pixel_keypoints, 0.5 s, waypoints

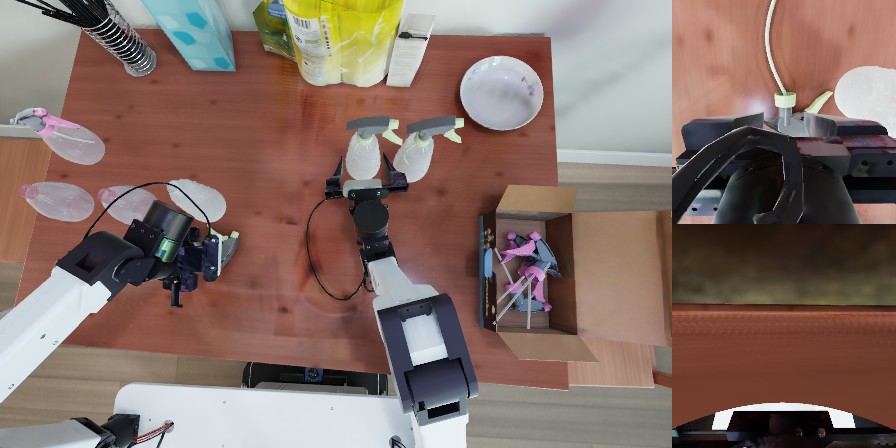R 59 -138 708, -5 -92 39, -100 7 5, 87. L -281 66 652, -2 6 100, 2 -100 6, 42. Camera 713, -6 -19 -98

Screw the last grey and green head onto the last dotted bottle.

R534520425558434429501440429 L345552596371524579369571579
